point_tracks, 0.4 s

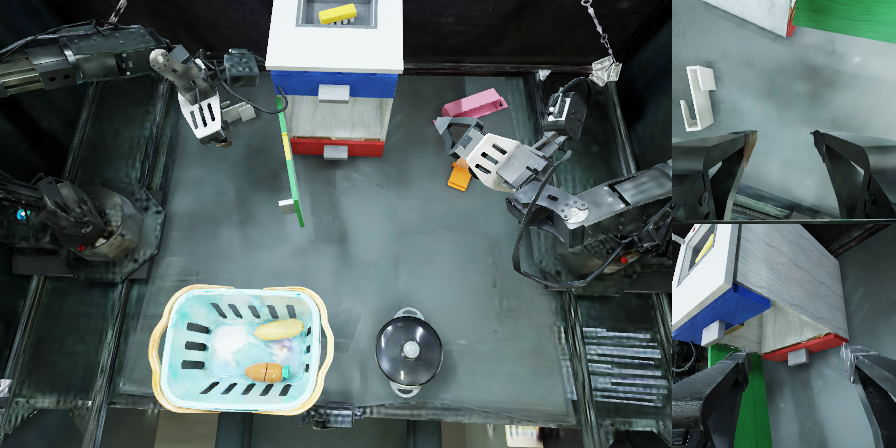R 178 -137 596, -38 -64 67, 73 23 64, 64. L -212 -175 750, 22 28 93, 34 87 -35, 45. Camera 777, -1 -34 -94
0: (508.8, 178.0, 0.516)
1: (439.5, 121.3, 0.569)
2: (469.9, 142.6, 0.623)
10: (187.0, 93.2, 0.638)
11: (227.6, 144.8, 0.739)
12: (219.2, 117.3, 0.762)

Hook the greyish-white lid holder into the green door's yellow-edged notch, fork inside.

0: (508.8, 178.0, 0.516)
1: (439.4, 121.3, 0.569)
2: (469.9, 142.6, 0.623)
10: (192.0, 75.2, 0.679)
11: (225.0, 128.4, 0.781)
12: (215.3, 103.1, 0.803)
